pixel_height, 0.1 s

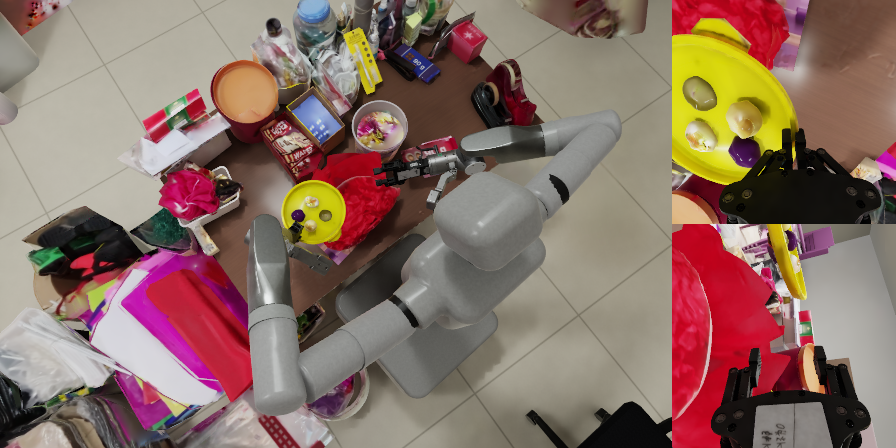R 118 1220 494, -97 13 -18, -17 -96 20, 50. L -111 1216 317, 18 95 27, -52 33 -79, 4. Camera 1467, 0 96 28, 100 0 0

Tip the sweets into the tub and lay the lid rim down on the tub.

R377180246505498505499 L303230251501502500497
